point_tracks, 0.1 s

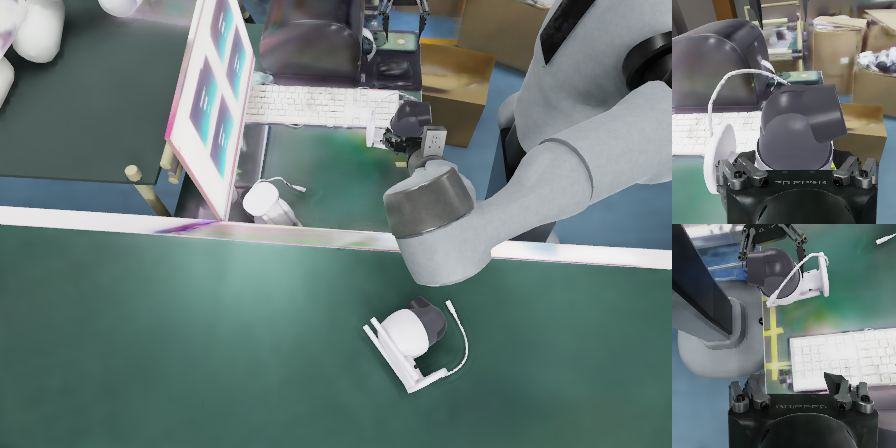R 161 -443 1037, 6 70 71, -99 -7 15, 71. L 169 -232 1057, -7 -55 83, 100 1 9, 87. Camera 947, 0 -46 -89
0: (406.0, -16.0, 0.951)
1: (422.5, 39.1, 1.030)
2: (384.1, 38.9, 1.043)
10: (416.4, 149.0, 0.957)
11: (426.7, 129.6, 1.062)
12: (383.7, 128.2, 1.052)

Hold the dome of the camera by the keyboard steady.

0: (406.0, -15.9, 0.951)
1: (422.3, 39.2, 1.030)
2: (384.3, 38.9, 1.043)
10: (415.2, 146.6, 0.966)
11: (422.9, 126.8, 1.068)
12: (387.0, 126.2, 1.062)
